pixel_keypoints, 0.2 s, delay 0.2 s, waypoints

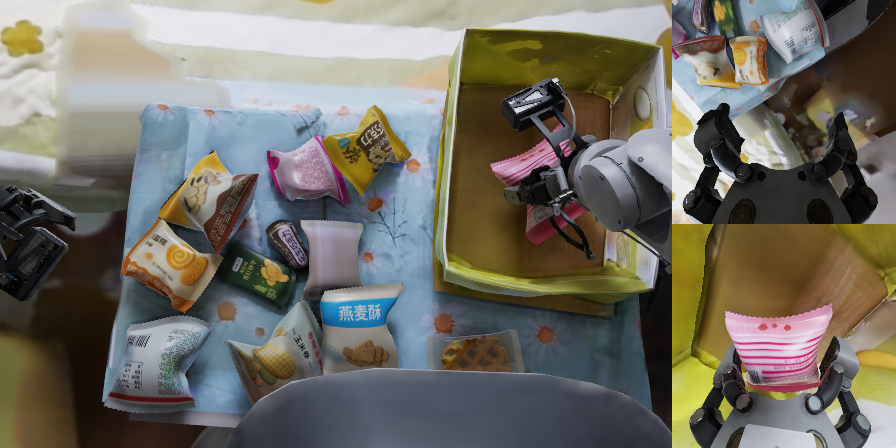R 273 -63 1026, -14 -8 99, 90 -44 9, 112. L -338 47 885, 39 41 83, -56 82 -14, 120. Camera 1054, 0 -16 -99

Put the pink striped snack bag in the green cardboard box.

R745435516662464515746401514 L129496500161642499239484500
